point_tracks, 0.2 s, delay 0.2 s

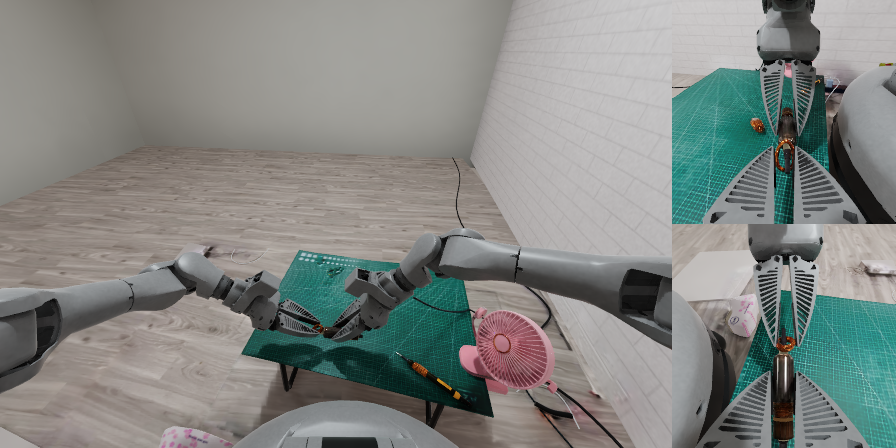R 4 284 714, -60 66 46, 5 -54 84, 28. L -59 273 716, 83 48 28, -3 55 -84, 24. Base. Camera 691, 1 -84 -54
0: (367.2, 308.5, 0.659)
1: (337.2, 340.1, 0.694)
2: (338.0, 324.0, 0.734)
10: (273.1, 309.6, 0.682)
11: (312.8, 334.9, 0.697)
12: (314.5, 320.5, 0.734)
base: (0.000, 0.000, 0.000)

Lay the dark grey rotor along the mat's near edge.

0: (357.6, 316.2, 0.659)
1: (330.5, 346.7, 0.700)
2: (331.4, 333.6, 0.732)
10: (266.1, 319.8, 0.686)
11: (305.9, 343.6, 0.704)
12: (307.6, 330.9, 0.735)
